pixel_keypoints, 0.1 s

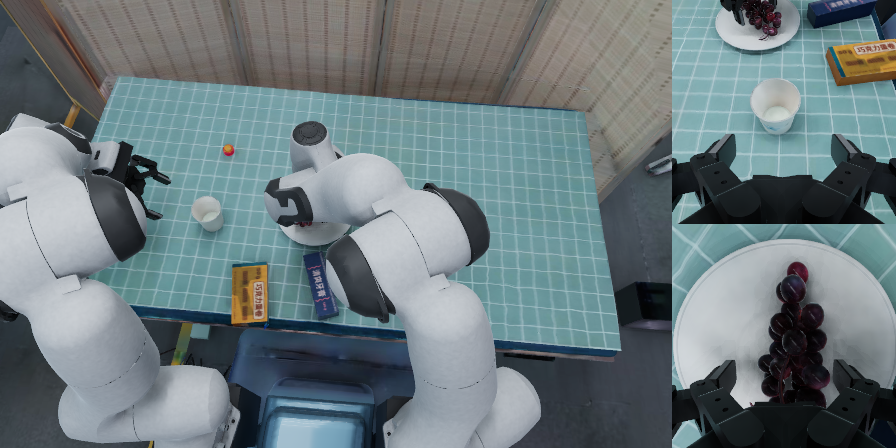R -57 -46 1254, -1 41 91, 59 74 -33, 85. L -406 -59 1131, 63 36 69, -7 91 -41, 85. Camera 1160, 1 -40 -91

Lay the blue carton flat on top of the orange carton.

R477432470467447472490488474 L280430500323491502333436499
